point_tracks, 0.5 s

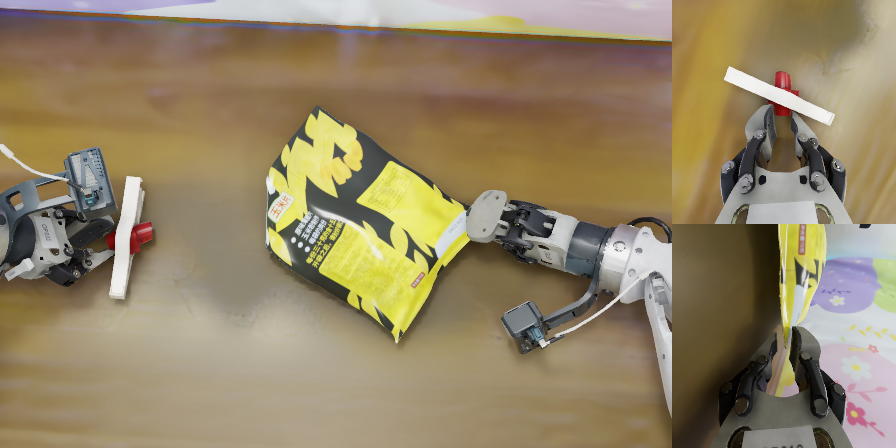R 154 -6 1074, -88 -27 39, -27 -39 -88, 16. L -257 23 1077, 59 6 80, 34 88 -32, 20. Camera 1055, 0 -30 -96
0: (581.5, 248.3, 1.028)
1: (477.4, 224.8, 1.090)
2: (472.7, 211.9, 1.059)
10: (11.6, 239.5, 0.981)
11: (109.5, 261.1, 1.071)
12: (99.9, 229.3, 1.084)

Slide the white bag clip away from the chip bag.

0: (581.4, 248.3, 1.027)
1: (477.2, 224.3, 1.089)
2: (472.9, 212.5, 1.060)
10: (0.9, 245.5, 0.979)
11: (97.3, 257.5, 1.072)
12: (92.2, 241.5, 1.079)
